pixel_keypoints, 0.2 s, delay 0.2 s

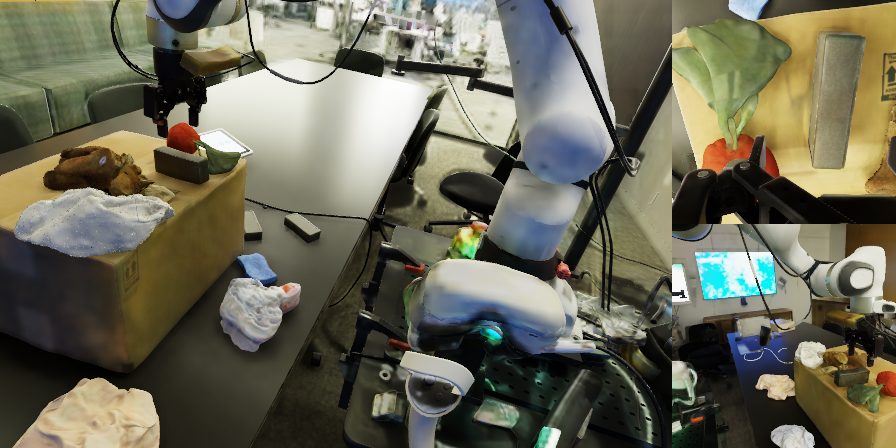R -325 -191 865, -14 84 52, -40 44 -81, 88. Camera 688, 16 -85 -51

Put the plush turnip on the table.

R345255549362333543330350545
